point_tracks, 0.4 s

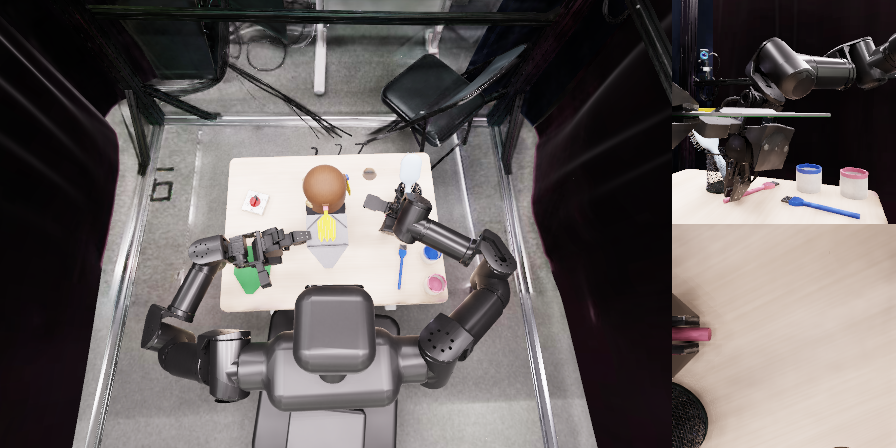R 206 -26 1340, -6 4 100, 35 -94 6, 12. L -88 37 1121, 98 -21 9, -1 34 94, 2. Camera 1270, 1 -33 -94
0: (398.5, 214.7, 1.220)
1: (389.6, 220.9, 1.339)
2: (392.6, 212.9, 1.341)
10: (269.9, 244.0, 1.111)
11: (308.2, 237.0, 1.132)
12: (307.7, 234.8, 1.111)

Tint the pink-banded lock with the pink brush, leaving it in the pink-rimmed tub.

0: (398.4, 214.2, 1.221)
1: (389.5, 220.6, 1.340)
2: (392.4, 212.4, 1.342)
10: (269.9, 244.0, 1.111)
11: (308.1, 236.9, 1.131)
12: (307.7, 235.0, 1.112)
